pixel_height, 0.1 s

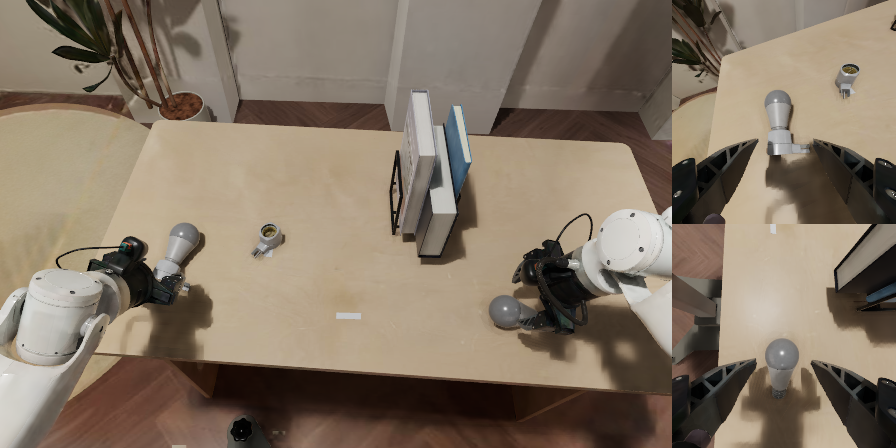R 316 686 305, -26 95 14, 8 -13 99, 73. L -318 690 366, 10 75 65, 93 17 -33, 66. Camera 770, 0 83 56, 100 0 0

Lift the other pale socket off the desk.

R521301083500500499501 L158270080499499502500
